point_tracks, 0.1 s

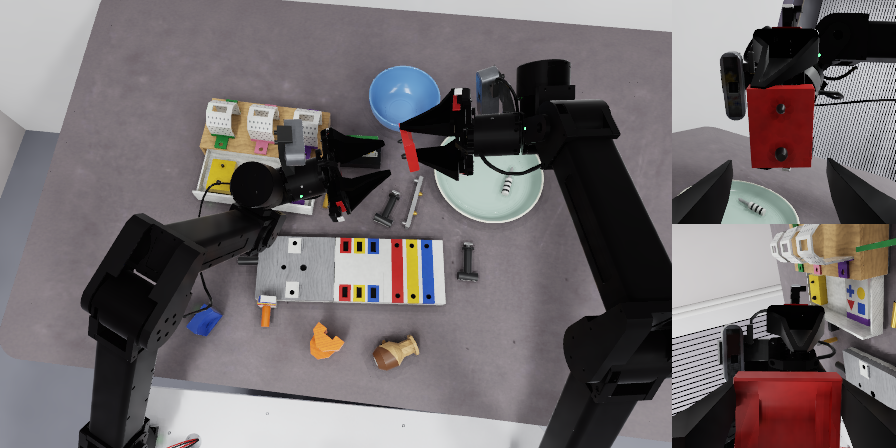R 109 -120 633, -95 0 32, 28 49 83, 60. L 65 -95 647, 95 -24 -19, 10 84 -54, 56. Camera 763, 0 -31 -95
0: (500.0, 135.8, 0.594)
1: (407.4, 122.3, 0.600)
2: (415.1, 158.0, 0.666)
10: (303.7, 180.7, 0.670)
11: (384.0, 179.9, 0.627)
12: (376.1, 141.1, 0.668)

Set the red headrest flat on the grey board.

0: (493.9, 138.0, 0.587)
1: (403.1, 138.0, 0.620)
2: (409.5, 154.2, 0.651)
10: (283.2, 173.0, 0.658)
11: (363.4, 172.5, 0.614)
12: (357.1, 133.1, 0.655)
